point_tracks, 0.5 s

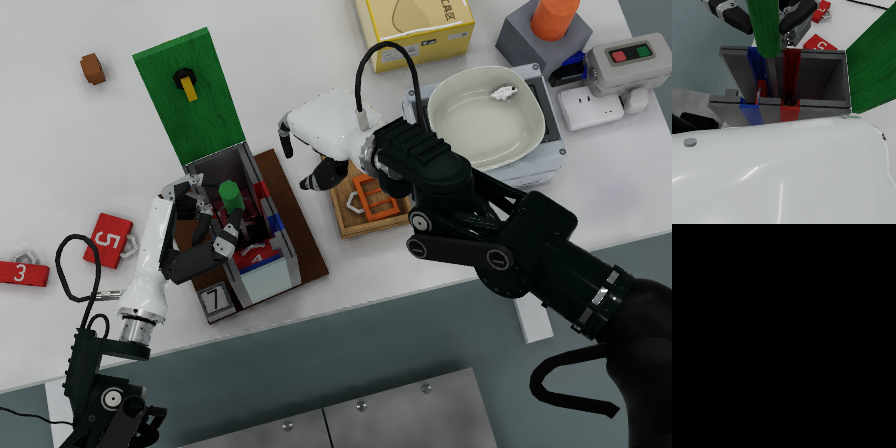R -46 -63 989, -61 50 62, -45 -86 26, 34, tips -27 122 160, -32 178 178, -33 125 126, -53 131 115, -72 137 105. L -115 -26 940, 88 -46 -9, -43 -87 24, 20, tips 30 120 194, 31 178 204, 39 130 153, 60 135 147, 81 139 140. Camera 1118, 0 -29 -96
0: (360.9, 109.8, 0.915)
1: (306.7, 189.3, 0.982)
2: (286.7, 150.5, 0.996)
3: (-0.027, 0.122, 0.160)
4: (-0.032, 0.178, 0.178)
5: (-0.033, 0.125, 0.126)
6: (-0.053, 0.131, 0.115)
7: (-0.072, 0.137, 0.105)
10: (139.4, 250.3, 0.950)
11: (225.7, 185.6, 0.944)
12: (239.9, 216.6, 0.935)
13: (0.030, 0.120, 0.194)
14: (0.031, 0.178, 0.204)
15: (0.039, 0.130, 0.153)
16: (0.060, 0.135, 0.147)
17: (0.081, 0.139, 0.140)

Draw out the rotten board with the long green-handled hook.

0: (330.0, 82.8, 0.897)
1: (279.4, 179.9, 0.941)
2: (252.7, 141.7, 0.963)
3: (-0.027, 0.123, 0.160)
4: (-0.032, 0.177, 0.178)
10: (137.6, 238.9, 0.960)
11: (227.0, 182.8, 0.953)
12: (233.9, 198.1, 0.948)
13: (0.029, 0.120, 0.194)
14: (0.031, 0.177, 0.204)
